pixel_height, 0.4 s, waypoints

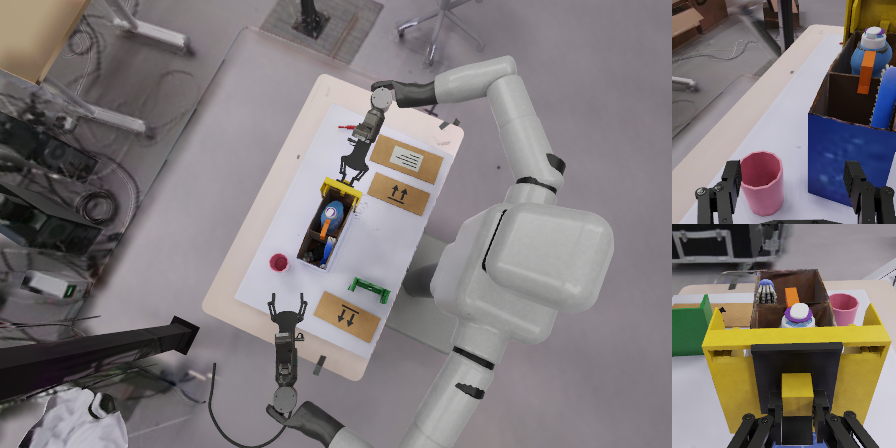R 37 1044 331, -40 26 -88, -91 -1 41, 20. L -135 1036 -14, -3 21 98, 100 8 2, 72. Camera 1240, 0 98 19, 100 0 0

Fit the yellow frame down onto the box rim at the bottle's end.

R347182190501501499480 L288297204500500500501
